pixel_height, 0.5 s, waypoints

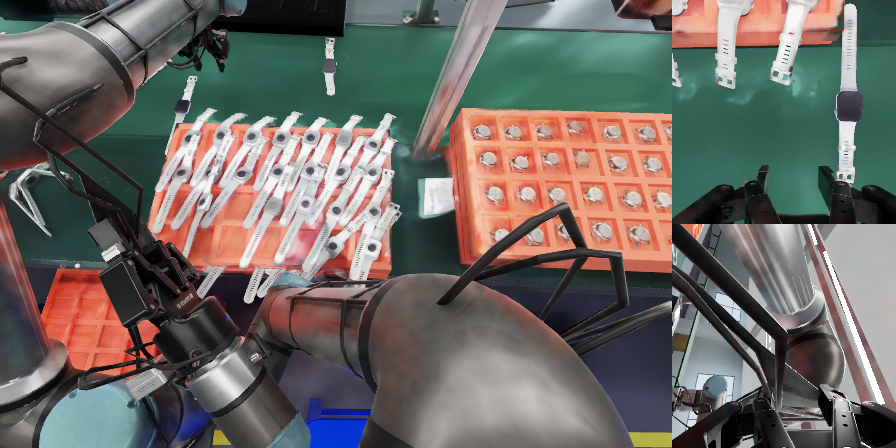R -234 338 138, -53 -43 72, 7 -88 -48, 48. L -319 634 694, 0 100 0, -100 0 7, 53. Camera 710, -1 92 39, 100 1 0

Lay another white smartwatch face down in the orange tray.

R120228372500500500501 L175087066500502500499
